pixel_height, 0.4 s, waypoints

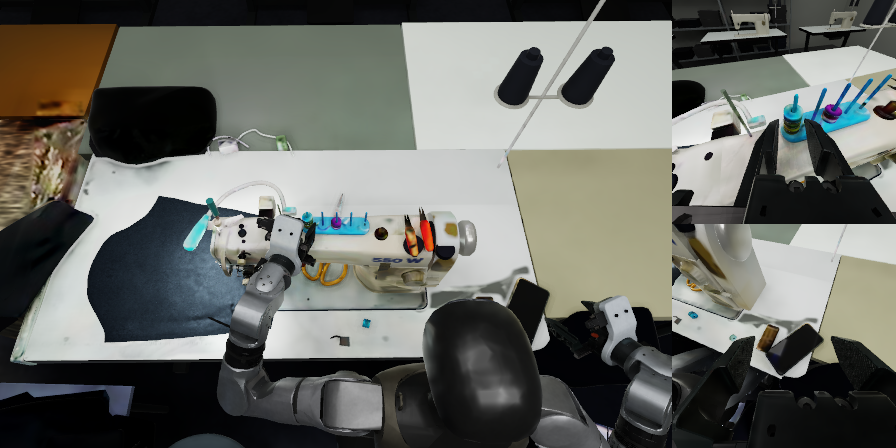R 435 753 185, -32 61 72, 93 5 37, 82. L -59 686 343, 32 35 88, 94 0 -34, 27. Camera 937, 0 90 45, 100 0 0

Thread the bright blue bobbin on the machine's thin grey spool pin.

R568313184 L311245262495513500507
